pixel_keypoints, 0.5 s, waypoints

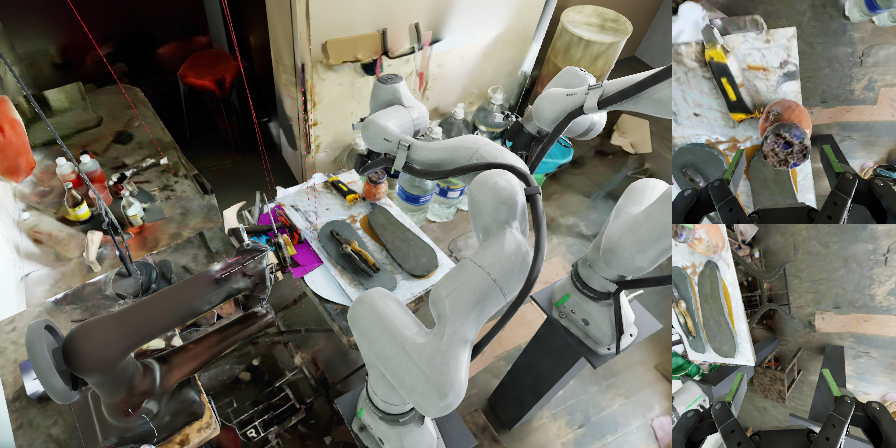R 457 -133 1378, -39 68 62, 80 -8 59, 90. L 125 -146 1489, -4 65 76, 89 -32 32, 90. Camera 1173, 1 -62 -78

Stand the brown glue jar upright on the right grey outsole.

R686381500647431498672429502 L544400528555434529523451526
